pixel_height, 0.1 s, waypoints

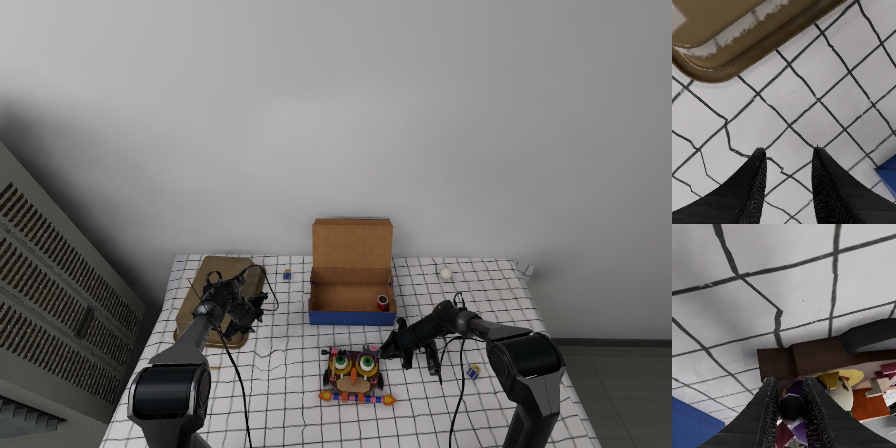R 143 891 345, -63 77 -10, -7 -18 -98, 14. L -226 832 403, 12 98 15, 60 -19 78, 25. Camera 936, 0 73 69, 100 0 0

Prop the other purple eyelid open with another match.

R386352045500499500495 L239330095494470496499
